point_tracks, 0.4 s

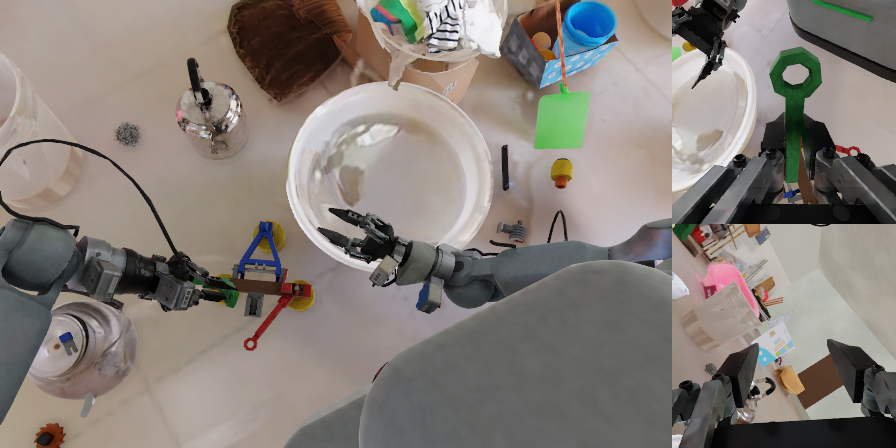R -15 -5 878, -91 -41 -12, 35 -58 -73, 59. L -177 116 810, 74 26 63, -34 94 1, 12. Camera 1198, 0 -31 -95
0: (386.3, 247.4, 0.893)
1: (320.8, 233.4, 0.908)
2: (335.6, 208.2, 0.849)
10: (163.3, 279.6, 0.735)
11: (228.4, 301.4, 0.810)
12: (234.6, 283.8, 0.810)

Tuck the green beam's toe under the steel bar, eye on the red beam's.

0: (386.4, 247.3, 0.892)
1: (320.7, 233.5, 0.908)
2: (335.7, 208.0, 0.849)
10: (196.3, 294.6, 0.826)
11: (237.3, 322.0, 0.913)
12: (243.9, 313.6, 0.915)
